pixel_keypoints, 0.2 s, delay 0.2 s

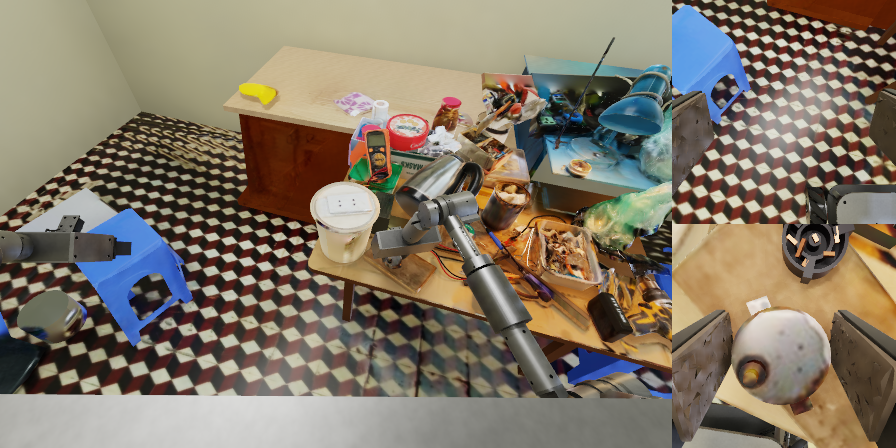R 159 87 890, -6 36 93, 99 -12 11, 47. L -447 47 613, -1 9 100, 100 0 1, 78. Base. Camera 800, 1 -64 -77

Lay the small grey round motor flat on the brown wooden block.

R566530516541552513569546515 L213535500294537500243537500
